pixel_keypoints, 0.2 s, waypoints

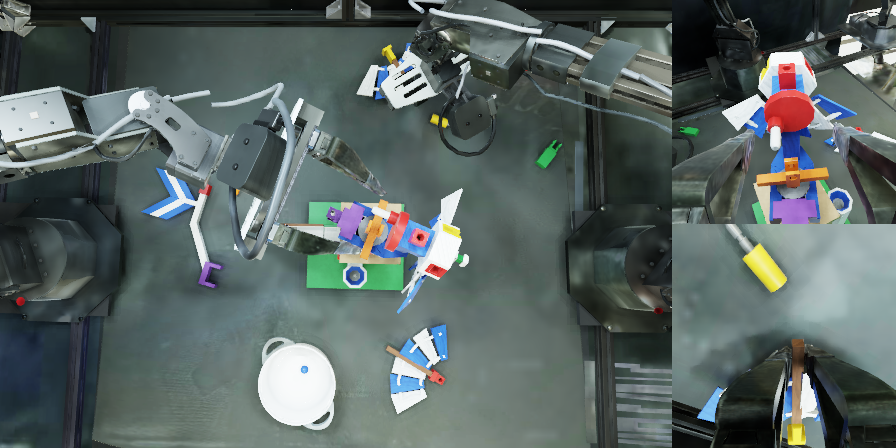R 132 -214 674, 2 8 100, -86 52 -2, 8. L 27 -6 417, 89 40 21, -40 92 -5, 56. Camera 694, -2 -9 -100

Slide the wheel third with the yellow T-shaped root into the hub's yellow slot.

R582257485572304488561314488 L417417500511545500542438500
